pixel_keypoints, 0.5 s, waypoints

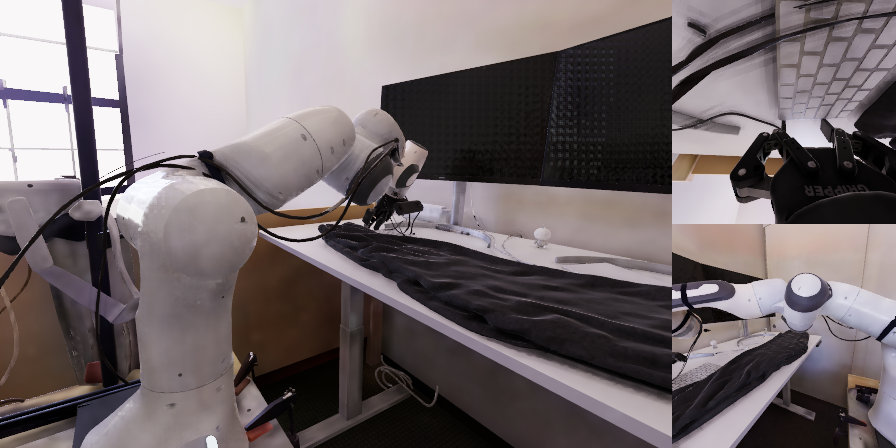R 126 20 1186, -38 77 51, -70 12 -70, 62. Camera 249, 1 -98 -18

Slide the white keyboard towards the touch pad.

R563471464556512460542516469
